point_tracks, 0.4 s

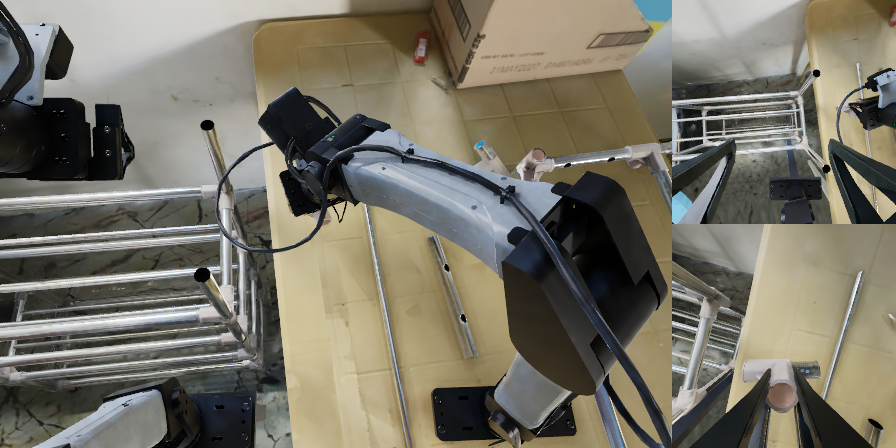R -34 -52 673, -16 5 99, 92 -34 17, 24. L -266 -75 435, -4 -6 100, 100 -1 4, 98. Camera 686, 2 -38 -92
0: (324.7, 179.3, 0.554)
1: (301.5, 195.7, 0.669)
2: (327.4, 186.5, 0.676)
10: (-17.4, 132.1, 0.315)
11: (134.4, 150.1, 0.437)
12: (16.0, 150.6, 0.432)

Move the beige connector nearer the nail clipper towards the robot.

0: (318.2, 190.6, 0.584)
1: (299.9, 204.1, 0.700)
2: (322.1, 196.4, 0.706)
10: (-17.4, 132.1, 0.315)
11: (134.4, 150.1, 0.437)
12: (16.1, 150.7, 0.432)
